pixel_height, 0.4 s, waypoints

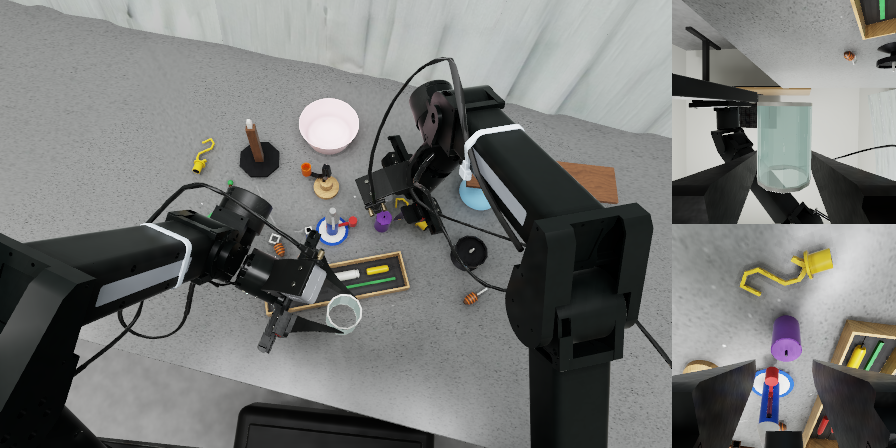R 111 664 292, -29 95 -9, 32 1 -95, 42. L 17 581 98, 89 28 -36, 37 1 93, 47. Camera 743, 2 93 36, 100 -2 0

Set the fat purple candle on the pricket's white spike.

R393209068499491494501 L341312168500501498480
